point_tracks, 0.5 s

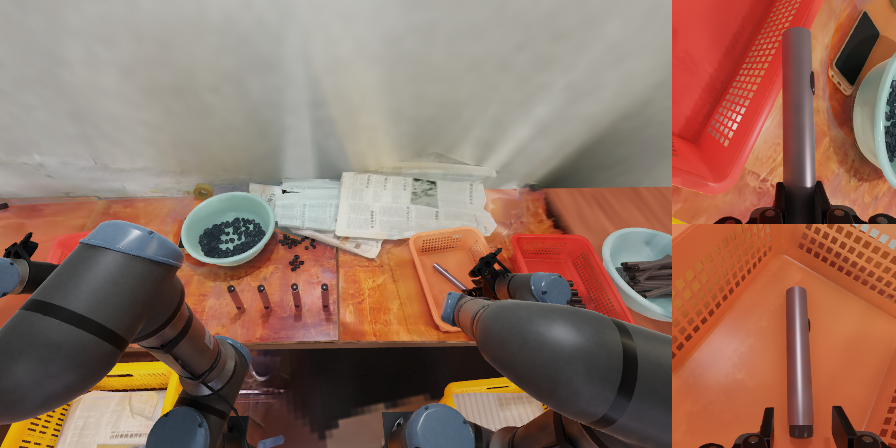R 404 191 1007, -17 17 97, 76 -61 24, 43. L -629 152 882, 37 22 90, 61 -79 -6, 21. Camera 964, 0 -64 -77
0: (495.8, 288.3, 0.890)
1: (463.7, 294.4, 1.000)
2: (477.5, 280.7, 1.014)
10: (44.1, 278.4, 0.774)
11: (101.4, 275.6, 0.881)
12: (92.4, 287.9, 0.883)

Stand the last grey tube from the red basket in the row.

0: (495.9, 288.3, 0.890)
1: (463.7, 294.5, 0.999)
2: (477.6, 280.7, 1.014)
10: (114.1, 301.0, 0.800)
11: (163.7, 284.7, 0.897)
12: (165.5, 292.2, 0.895)
